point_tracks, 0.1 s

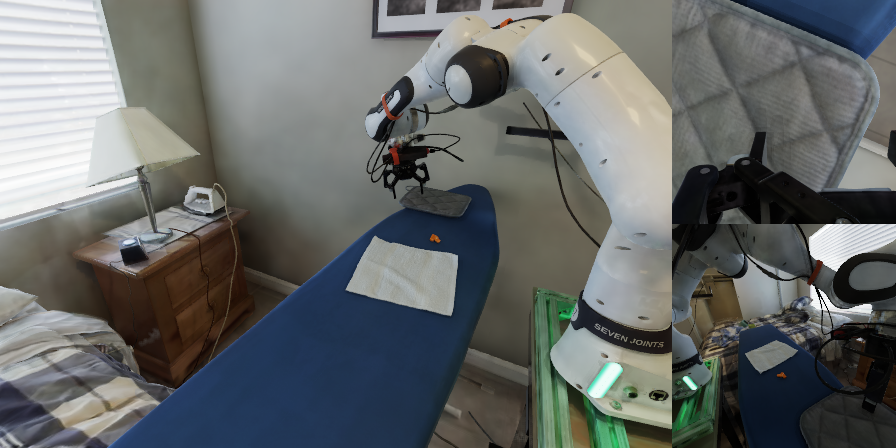R 250 -96 1163, 22 91 36, -96 14 23, 87. Camera 434, -1 -90 -43
0: (403.7, 162.2, 1.120)
1: (424.7, 193.7, 1.150)
2: (393.1, 198.5, 1.176)

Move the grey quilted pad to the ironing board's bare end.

0: (394.8, 164.3, 1.133)
1: (423.1, 188.3, 1.162)
2: (394.0, 200.8, 1.190)
